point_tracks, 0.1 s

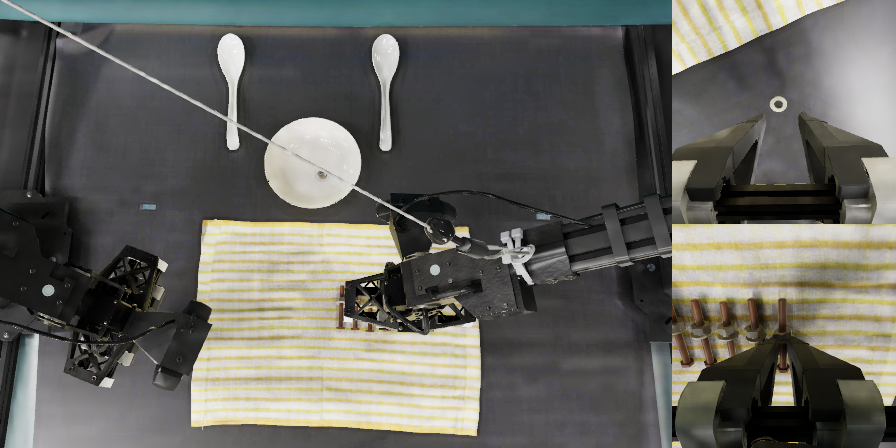R 86 117 771, 1 28 96, 100 4 -2, 4. L -245 128 754, 3 29 96, -36 90 -26, 24. Camera 797, -1 -27 -96
0: (413.1, 299.0, 0.656)
1: (392.8, 313.2, 0.772)
2: (411.4, 314.0, 0.771)
10: (105.4, 310.6, 0.639)
11: (135.3, 341.2, 0.748)
12: (150.8, 308.5, 0.760)

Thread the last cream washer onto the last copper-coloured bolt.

0: (411.6, 300.5, 0.658)
1: (394.0, 314.3, 0.773)
2: (409.4, 315.0, 0.773)
10: (106.8, 310.9, 0.643)
11: (134.7, 341.3, 0.752)
12: (150.6, 308.0, 0.764)
